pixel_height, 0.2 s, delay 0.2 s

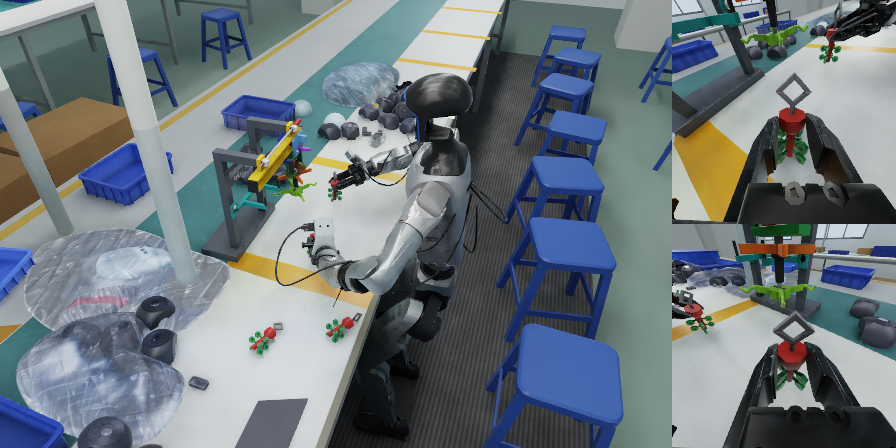R -9 796 1177, -91 26 -31, -32 0 95, 25. L -57 820 952, -25 30 92, 97 12 22, 25. Camera 893, 0 63 78, 100 0 0

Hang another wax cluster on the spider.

R320191087499487496475 L311216081535480495475
